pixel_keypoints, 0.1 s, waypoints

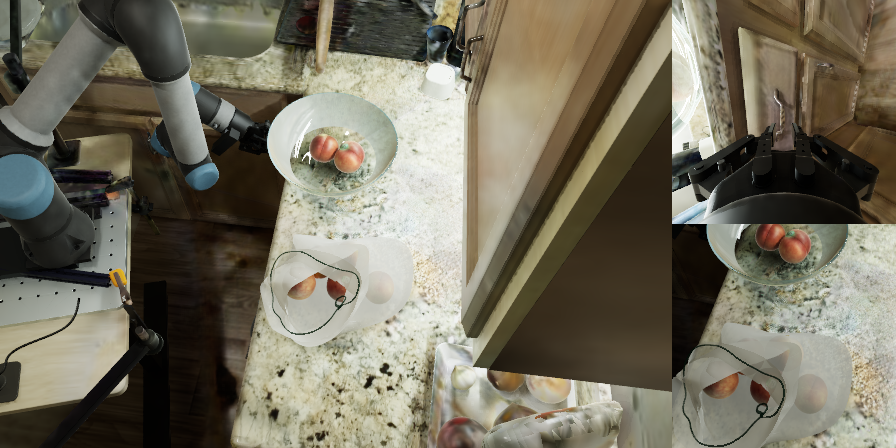R -154 -196 1538, 76 42 49, -64 34 69, 26. Camera 1121, 0 -52 -85

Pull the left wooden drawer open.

R405357501447387504439396500
